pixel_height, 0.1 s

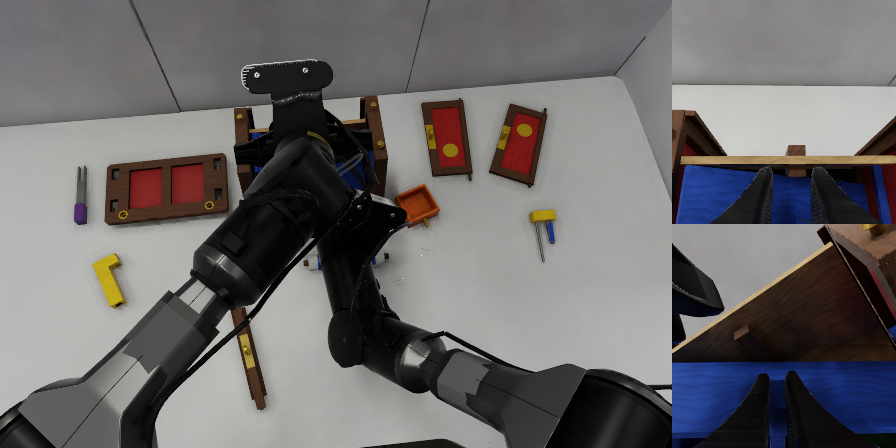R -14 578 300, -23 13 96, 81 58 11, 8. L -36 517 325, -6 72 69, 99 -2 10, 19. Camera 760, 0 93 37, 100 -1 0

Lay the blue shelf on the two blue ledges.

R323175182500500500492 L280123261506500499499
